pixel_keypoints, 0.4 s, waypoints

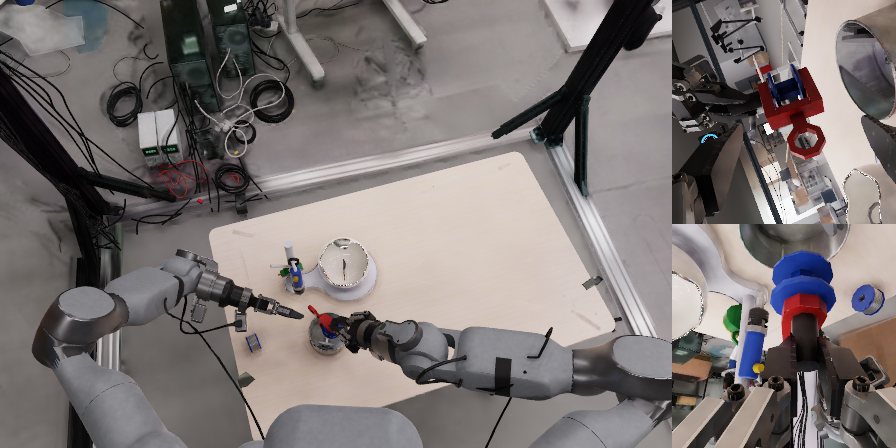R -7 229 1174, -58 -1 81, -55 74 -38, 16. L -86 218 1217, 95 30 8, -13 15 98, 74. Camera 1315, 2 -46 -89

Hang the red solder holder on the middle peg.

R530663500499644498495654503 L420619503467642501471634498
